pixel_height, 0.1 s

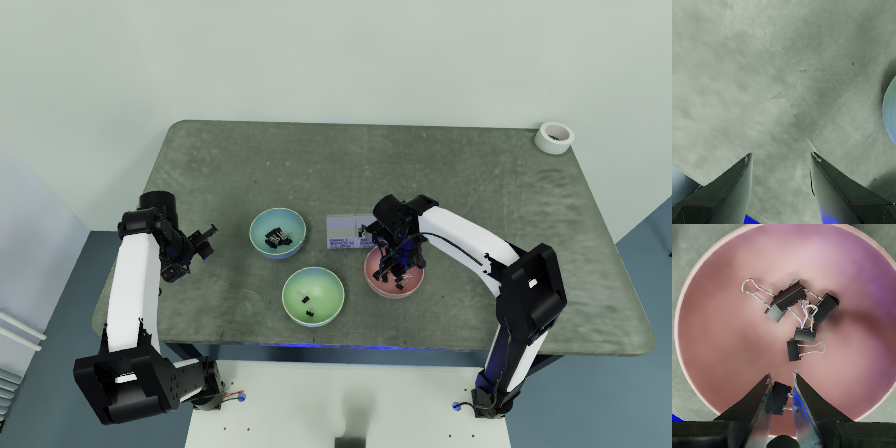R 159 834 431, 1 100 -1, 79 0 62, 11. L -301 759 408, 1 97 24, 76 -16 63, 35. Camera 922, 1 83 56, 100 -1 0

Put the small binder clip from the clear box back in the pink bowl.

R396278056500498500489 L195265163500500500499
